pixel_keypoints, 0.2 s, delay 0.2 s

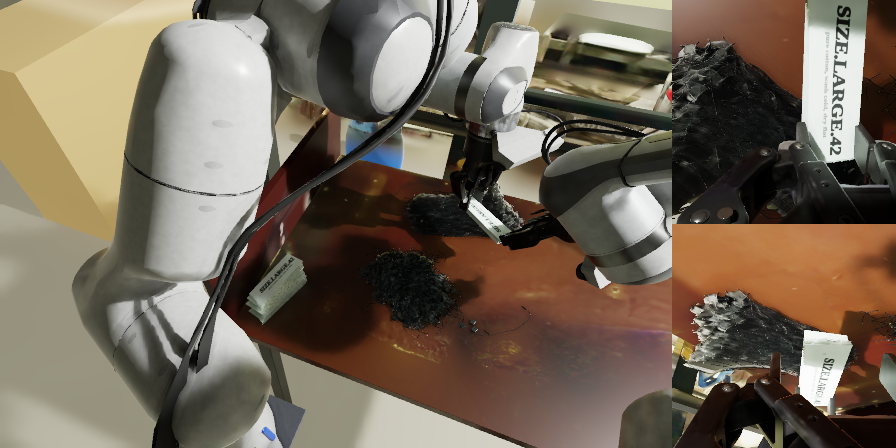R 344 16 791, -28 19 94, -86 38 -33, 73. L 282 -45 875, 0 77 64, -85 34 -41, 35. Camera 731, -1 -66 -75

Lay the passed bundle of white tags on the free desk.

R731494500697500499664526501 L648398501633475509640471493
